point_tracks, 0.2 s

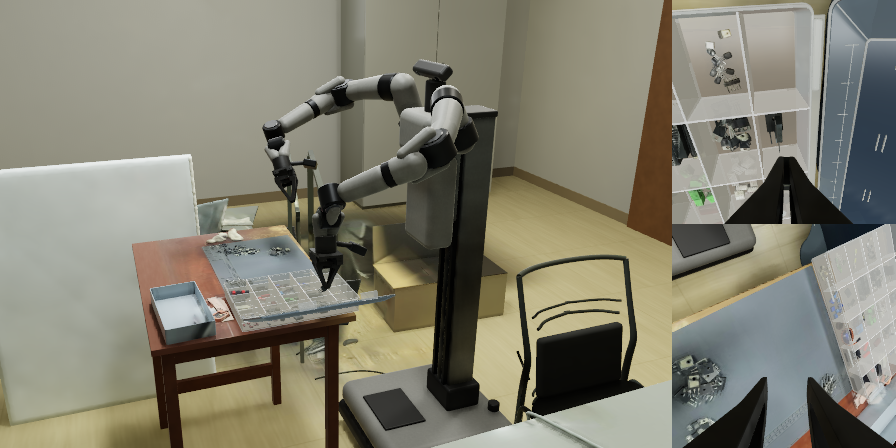R -140 -81 2041, 28 94 -18, -7 -17 -98, 24. L -25 161 1718, 2 98 19, 31 18 -93, 3. Camera 823, 0 -94 -34
0: (281.6, 163.3, 2.063)
1: (292.6, 199.8, 2.063)
2: (290.7, 196.9, 2.020)
10: (325.8, 240.3, 1.695)
11: (327.9, 285.5, 1.707)
12: (325.3, 283.1, 1.729)

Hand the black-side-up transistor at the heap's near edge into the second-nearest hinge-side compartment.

0: (281.6, 163.0, 2.065)
1: (292.6, 199.5, 2.065)
2: (290.6, 196.6, 2.022)
10: (325.9, 241.1, 1.695)
11: (327.7, 286.1, 1.709)
12: (325.5, 284.0, 1.728)
